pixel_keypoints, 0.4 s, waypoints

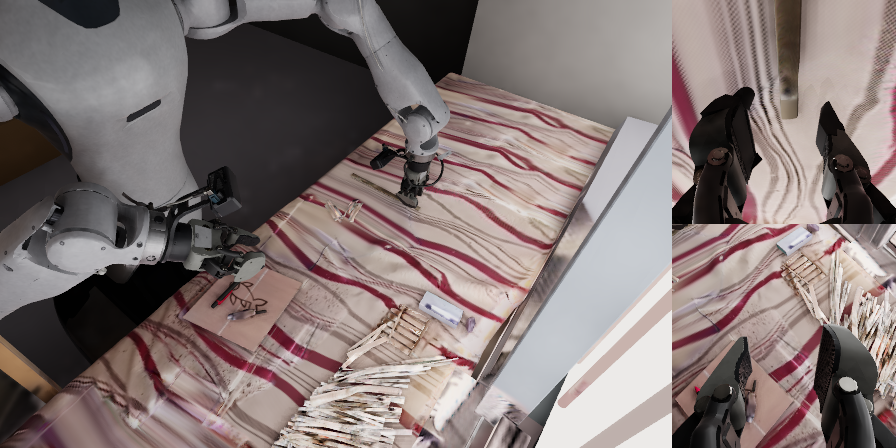R -127 47 696, 82 16 54, 27 73 -63, 46. L 211 -73 1186, 0 68 73, 62 -57 53, 41. Camera 859, 0 -68 -74

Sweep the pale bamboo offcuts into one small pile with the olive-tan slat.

R346528500418519502425569497 L584370461586415469570439459
